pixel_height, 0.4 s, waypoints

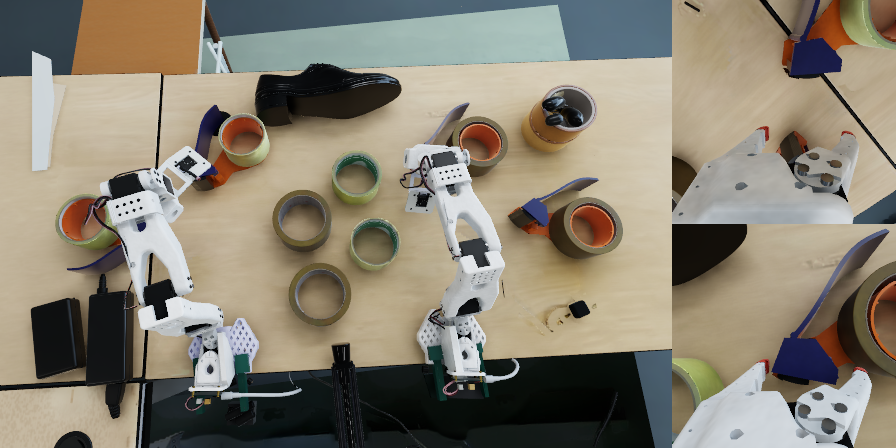R 164 648 302, -2 89 45, 100 5 -7, 68. L -260 598 194, -7 99 13, -78 -14 61, 59. Camera 696, 2 96 26, 100 -2 0

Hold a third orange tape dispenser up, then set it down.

R426160082501500500501 L140219095500476500509
